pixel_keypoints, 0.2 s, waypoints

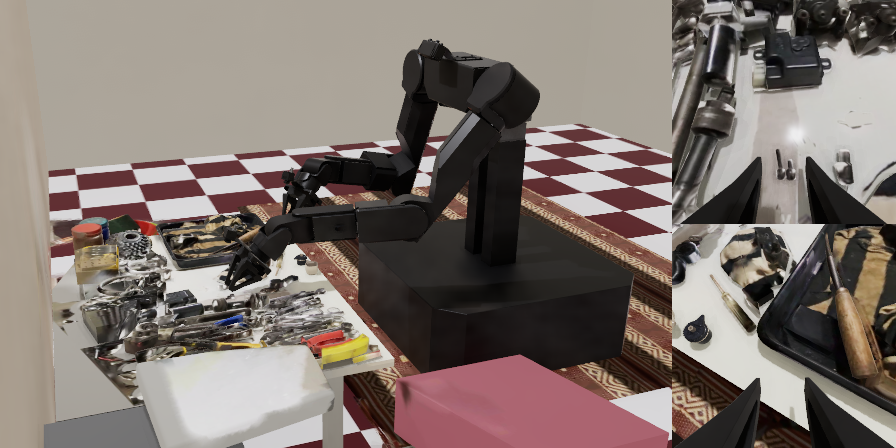R -130 -11 2140, -45 85 -28, -77 -21 60, 34. L -249 143 1839, -67 74 -2, -38 -32 87, 33. Camera 803, 0 -94 -34

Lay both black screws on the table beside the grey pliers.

R473440500462498499446491501 L431541503395590503400602503
